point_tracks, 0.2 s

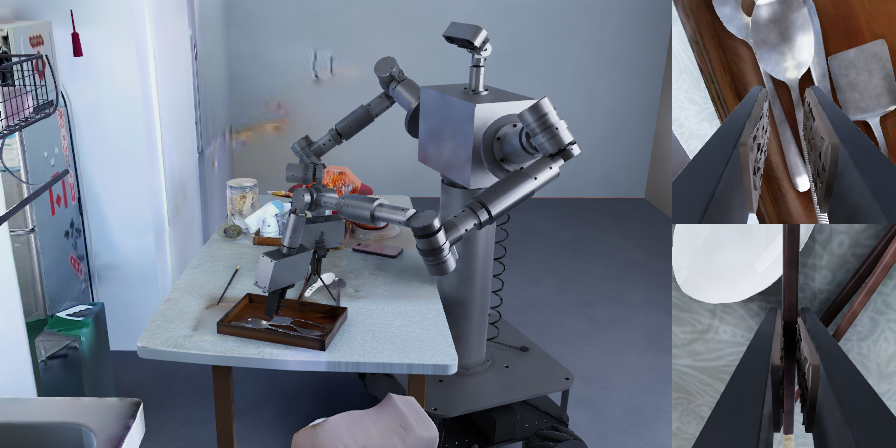R -58 133 2028, -5 90 44, -94 12 -33, 5. L -154 211 1714, -25 91 34, 57 -15 81, 16. Camera 847, 0 -94 -34
0: (317.2, 232.9, 1.975)
1: (319.9, 269.4, 2.032)
2: (311.7, 270.6, 2.024)
10: (284.1, 266.9, 1.673)
11: (277.8, 308.6, 1.729)
12: (268.2, 312.3, 1.699)

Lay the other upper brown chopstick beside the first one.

0: (317.3, 233.0, 1.975)
1: (319.2, 269.6, 2.031)
2: (312.7, 270.6, 2.024)
10: (284.1, 266.9, 1.673)
11: (277.8, 308.7, 1.729)
12: (268.3, 312.3, 1.699)
